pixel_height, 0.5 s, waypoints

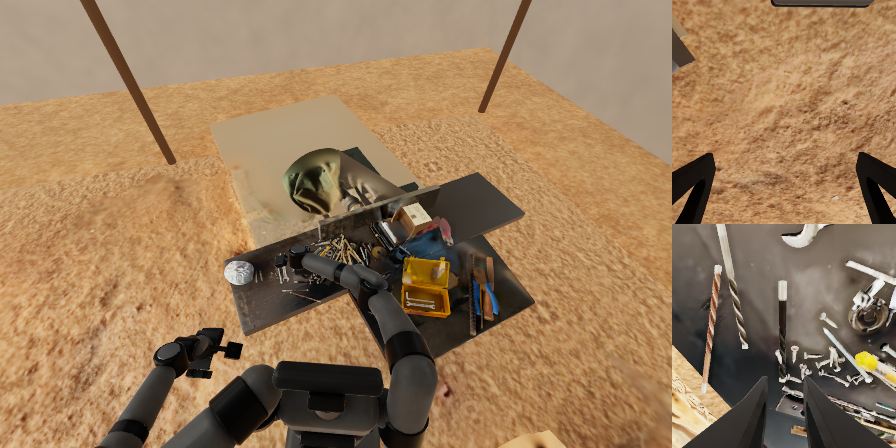R -111 1035 597, 1 100 0, 4 0 100, 23. L -370 962 264, 0 100 1, -6 1 -100, 89. Camera 1102, 0 77 64, 100 -1 0

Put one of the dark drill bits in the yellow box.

R303281014500500501501 L213358140
